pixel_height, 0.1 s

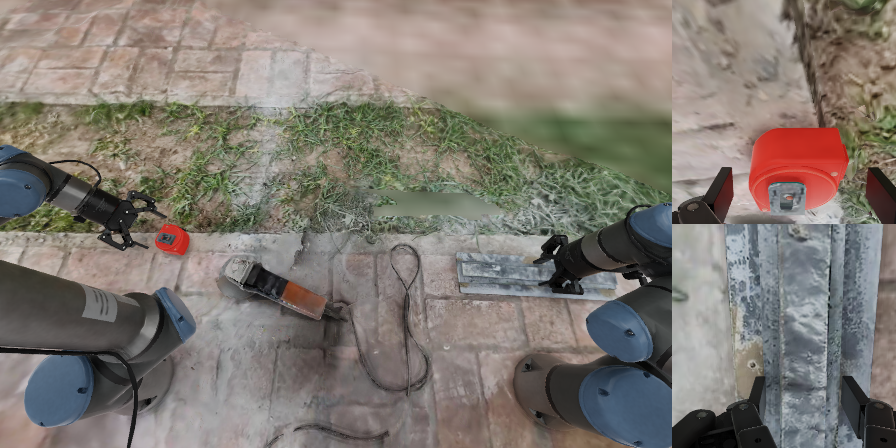R 521 701 176, 1 100 0, -6 0 -100, 53. L -491 698 287, 54 83 -15, 28 -1 96, 87. Camera 744, 0 91 41, 100 1 0

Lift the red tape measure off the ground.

R548271065500500500505 L162235033499500498501
